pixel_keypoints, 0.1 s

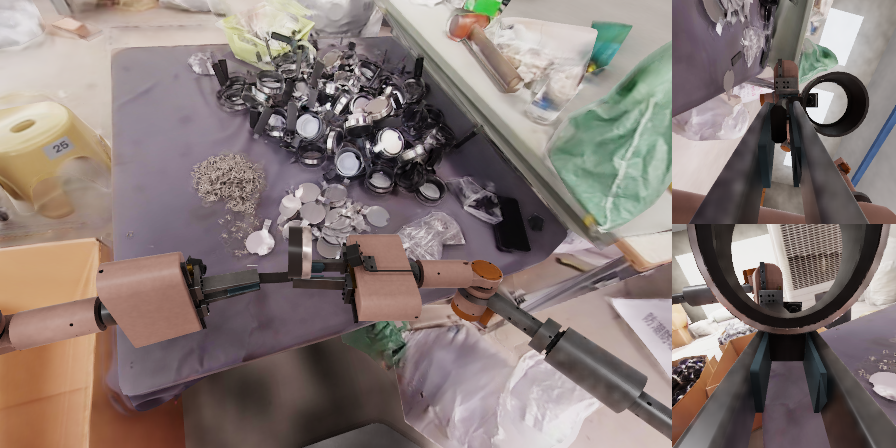R -50 73 446, -99 -2 -15, -9 -68 73, 19. L -123 81 436, 93 -16 33, 11 -73 -68, 9. Camera 575, 13 -54 -83

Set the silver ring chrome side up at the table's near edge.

R545574500466582516466566485 L320616500413568481416601518
